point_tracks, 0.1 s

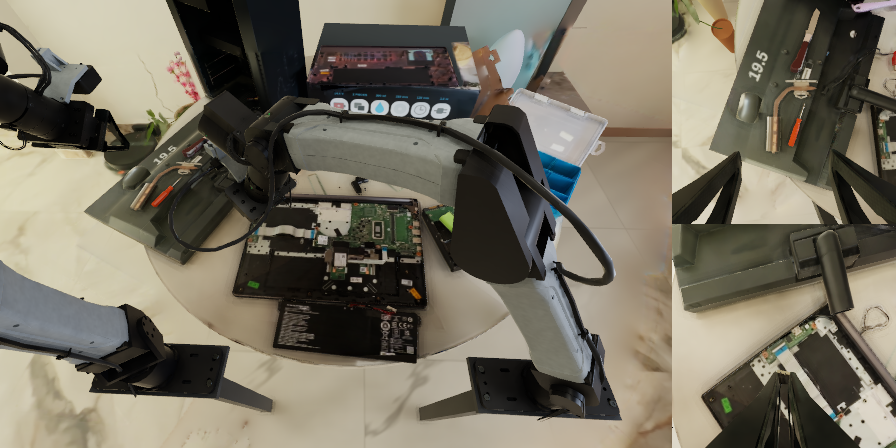R -150 -33 572, -36 30 88, 63 -62 46, 10. L -407 -143 532, 8 9 99, 99 9 -9, 71. Camera 556, -3 -57 -82
0: (265.5, 178.7, 0.465)
1: (249.6, 211.2, 0.565)
2: (261.8, 201.6, 0.579)
10: (27.6, 110.5, 0.413)
11: (126.5, 143.8, 0.528)
12: (78.6, 140.5, 0.537)

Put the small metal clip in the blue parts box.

0: (289.5, 174.2, 0.460)
1: (273.3, 204.7, 0.564)
2: (281.9, 199.1, 0.573)
10: (27.7, 110.4, 0.413)
11: (126.5, 143.9, 0.528)
12: (78.6, 140.5, 0.537)
